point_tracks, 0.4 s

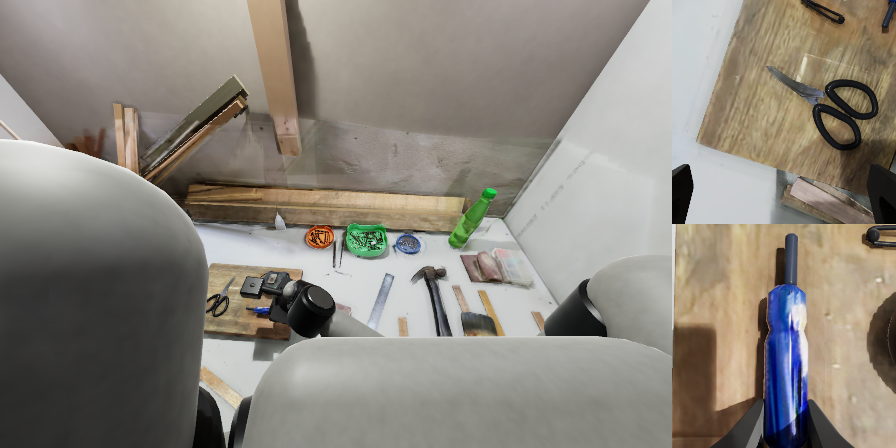R -149 224 574, -50 56 67, 11 -72 68, 18. L -363 81 537, 41 55 73, 25 70 -67, 83. Base. Camera 607, 0 -70 -72
0: (295.3, 295.7, 0.494)
1: (275.3, 319.5, 0.561)
2: (279.6, 304.7, 0.587)
10: (129.7, 231.4, 0.450)
11: (179.0, 276.5, 0.502)
12: (187.9, 241.9, 0.572)
base: (0.000, 0.000, 0.000)

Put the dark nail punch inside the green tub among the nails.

0: (295.4, 295.8, 0.494)
1: (274.3, 323.0, 0.555)
2: (280.5, 301.6, 0.593)
10: (129.8, 231.5, 0.450)
11: (179.0, 276.8, 0.502)
12: (188.0, 241.7, 0.572)
